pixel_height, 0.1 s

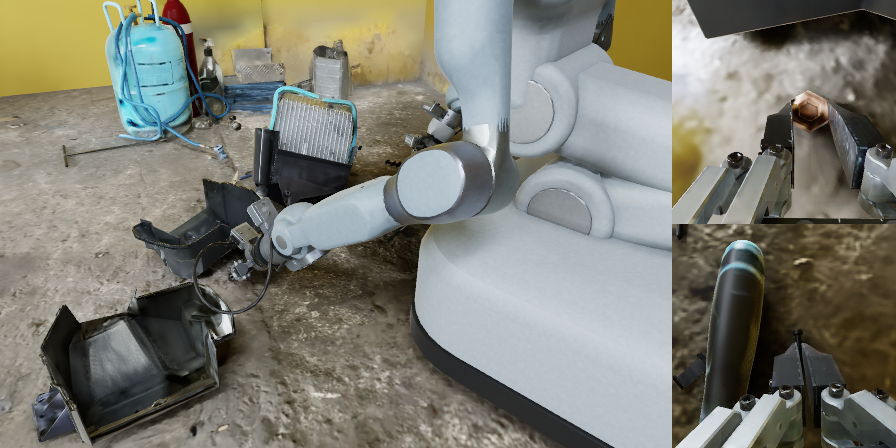R 199 679 1332, -52 82 -23, -42 0 91, 4. L -223 676 897, -55 69 47, 65 0 76, 23. Camera 690, 0 52 85, 100 0 0

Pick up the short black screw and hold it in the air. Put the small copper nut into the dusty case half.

R409175044500500500496 L238266047500500500477
